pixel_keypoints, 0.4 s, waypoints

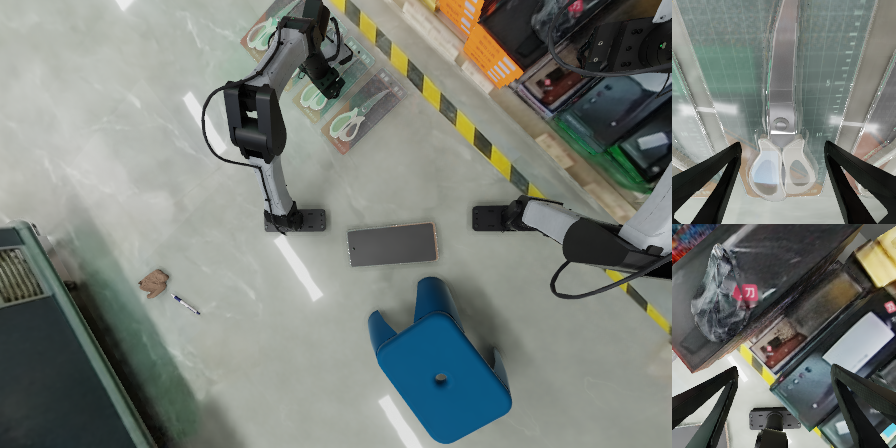R 454 -281 448, 18 -48 86, 98 0 -21, 98. L -29 -422 843, 21 -4 98, 65 75 -11, 88. Camera 853, -21 4 -98

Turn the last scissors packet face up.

R847231500 L474247427498301436476265438
